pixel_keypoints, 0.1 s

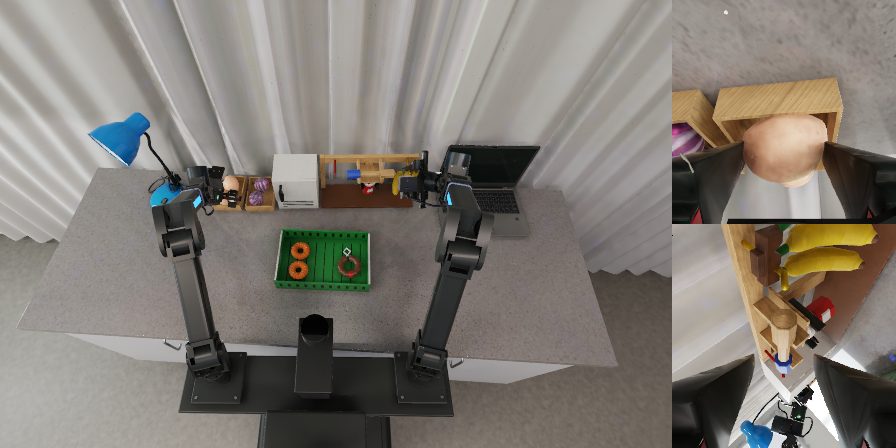R 216 -148 1105, -58 -24 78, 2 95 31, 48. L -396 -95 1262, 8 -6 100, -99 -14 7, 60. Camera 1094, 0 -50 -86

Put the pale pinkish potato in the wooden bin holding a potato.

R599438500569411499568448501 L376459508386458506397461509
